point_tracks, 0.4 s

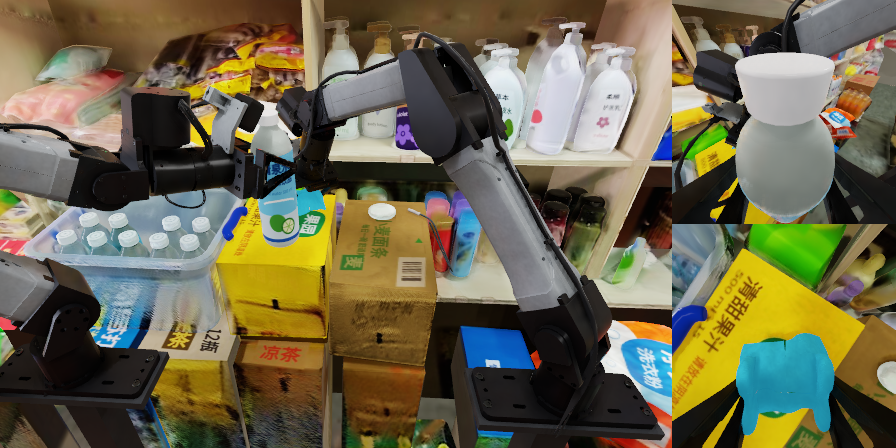R -71 -56 845, -22 57 79, 86 -27 44, 66. L -92 -96 614, 73 -18 66, 67 39 -63, 61. Camera 683, 0 -84 -54
0: (312.5, 158.2, 0.751)
1: (284.1, 202.8, 0.827)
2: (320.2, 192.9, 0.864)
10: (202.9, 168.5, 0.534)
11: (292.3, 169.9, 0.589)
12: (262.1, 154.4, 0.639)

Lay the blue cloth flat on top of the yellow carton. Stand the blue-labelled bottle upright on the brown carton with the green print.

0: (309.2, 173.2, 0.769)
1: (283.5, 216.7, 0.844)
2: (316.4, 206.8, 0.880)
10: (203.0, 168.7, 0.534)
11: (284.4, 165.8, 0.601)
12: (269.1, 158.0, 0.627)
